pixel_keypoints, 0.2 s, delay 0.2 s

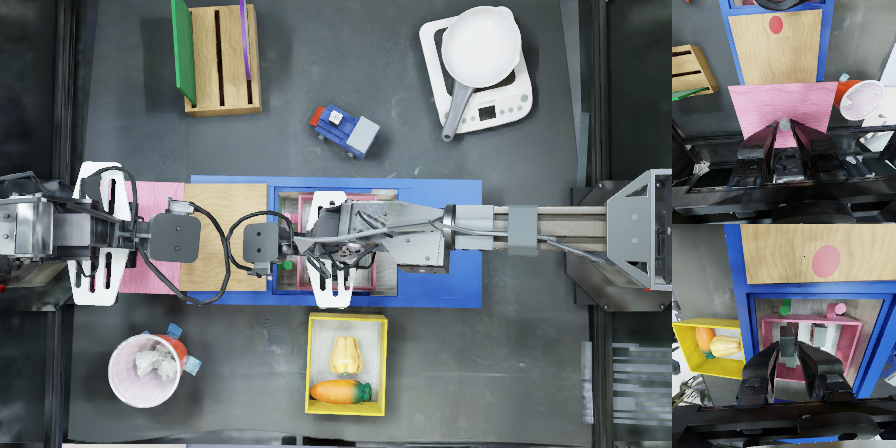R -19 55 766, -21 24 95, -3 -97 23, 21. L -252 15 649, 3 6 100, -3 100 -6, 15. Camera 848, 1 -6 -100

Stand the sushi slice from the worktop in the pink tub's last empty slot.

R505527506487562508487542502 L257511519300529516300505515
